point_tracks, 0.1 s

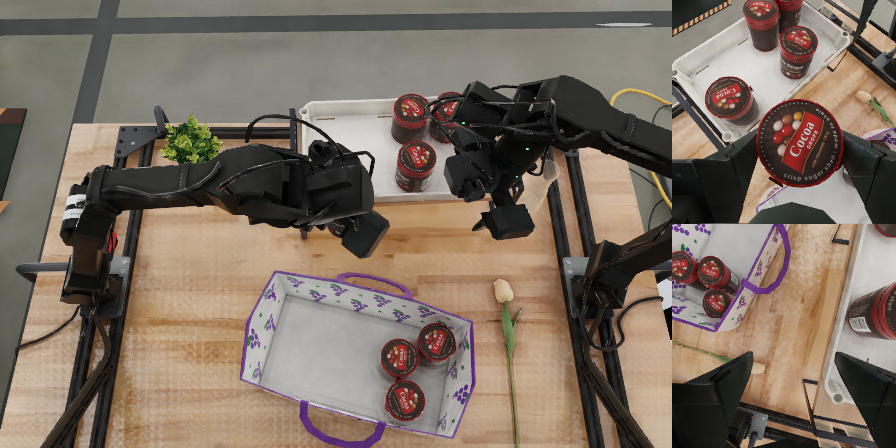R 211 -30 867, -25 48 84, -25 -87 43, 74. L 14 -31 831, 42 -5 90, 75 58 -32, 65. Camera 1025, -1 -41 -91
0: (509.7, 160.7, 0.767)
1: (481.1, 231.2, 0.847)
2: (460.1, 180.0, 0.888)
10: (308.1, 204.8, 0.722)
11: (367.2, 219.6, 0.817)
12: (324.5, 187.7, 0.844)

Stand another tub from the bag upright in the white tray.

0: (499.5, 201.1, 0.766)
1: (483.3, 270.8, 0.843)
2: (446.0, 224.1, 0.880)
10: (309.6, 153.1, 0.726)
11: (368.3, 173.0, 0.818)
12: (335.5, 144.3, 0.843)
